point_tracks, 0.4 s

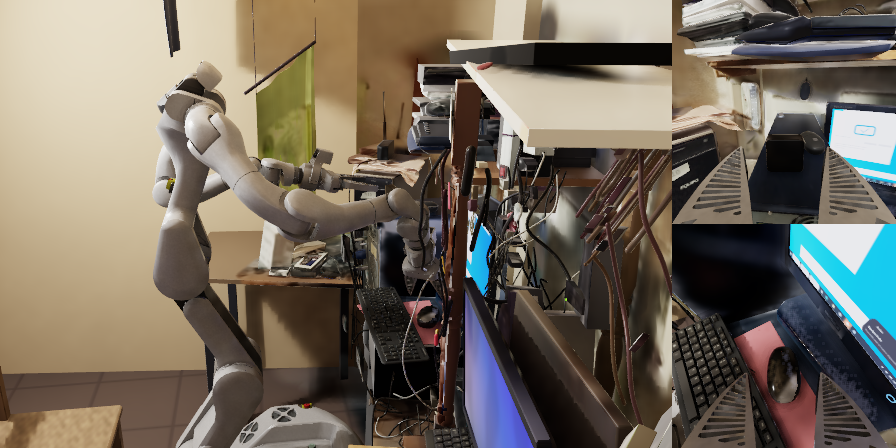R 268 203 1859, 21 64 74, 91 14 -38, 87. L 107 -133 2099, 93 9 36, 31 32 -89, 102. Camera 938, 0 -94 -34
0: (422.8, 268.9, 1.770)
1: (409.9, 289.8, 1.879)
2: (445.3, 296.3, 1.838)
10: (334.5, 179.9, 2.056)
11: (374.9, 189.0, 2.044)
12: (361.7, 179.2, 2.153)

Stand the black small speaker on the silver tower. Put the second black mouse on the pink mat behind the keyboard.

done
